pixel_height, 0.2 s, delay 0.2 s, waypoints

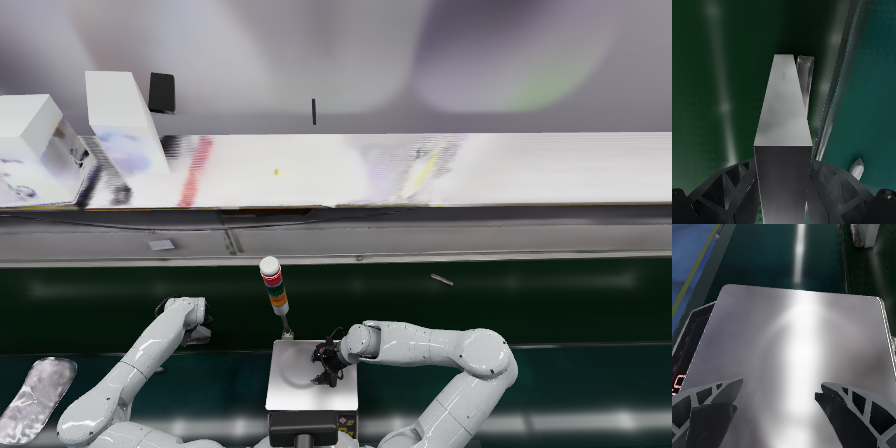R -62 1077 341, -64 76 -6, -9 0 100, 58. L -530 1101 489, -37 91 19, 10 24 -97, 22. Camera 1235, 0 74 67, 100 -1 0

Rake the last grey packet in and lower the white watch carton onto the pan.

R314370158500501500499 L185335135499502500478
